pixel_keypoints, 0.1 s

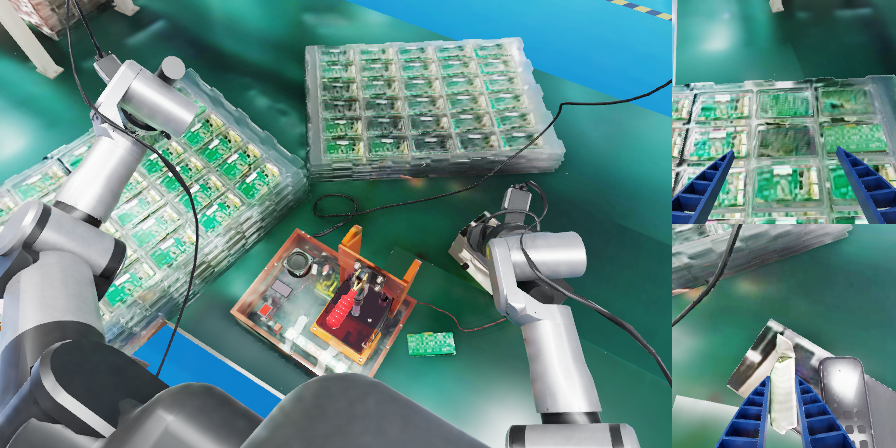R 330 30 875, 17 -10 98, 95 27 -14, 23. L -428 -223 877, -51 -11 85, 70 -63 33, 101. Camera 917, 0 -47 -88

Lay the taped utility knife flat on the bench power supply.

R663533508643518507659525508 L308335500327322501277370499
